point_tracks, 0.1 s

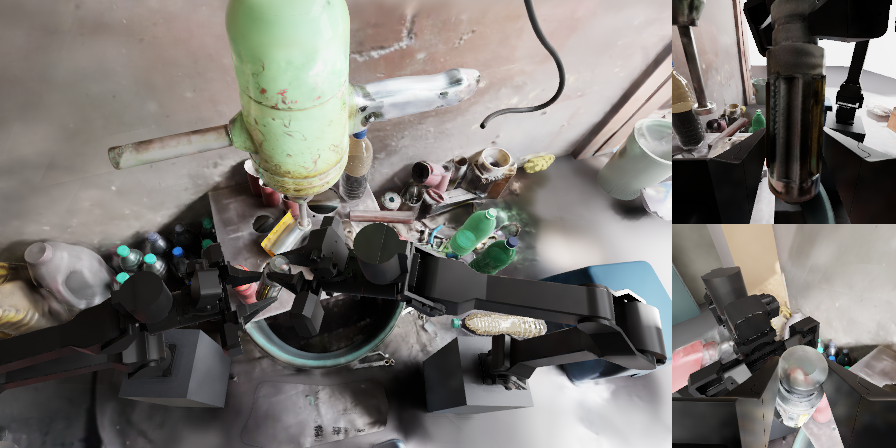R -93 70 576, -95 -5 30, 24 -73 64, 25. L -119 110 634, 94 -20 28, 32 82 -47, 37. Camera 835, 2 -50 -87
0: (350.6, 275.3, 0.539)
1: (272.2, 280.6, 0.561)
2: (282.0, 257.2, 0.590)
10: (195.3, 305.4, 0.601)
11: (271.4, 302.3, 0.621)
12: (263.9, 272.8, 0.648)

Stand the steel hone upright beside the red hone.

0: (350.6, 274.5, 0.539)
1: (274.9, 272.8, 0.568)
2: (279.2, 262.5, 0.581)
10: (195.3, 305.3, 0.601)
11: (273.8, 312.0, 0.613)
12: (261.7, 263.9, 0.656)
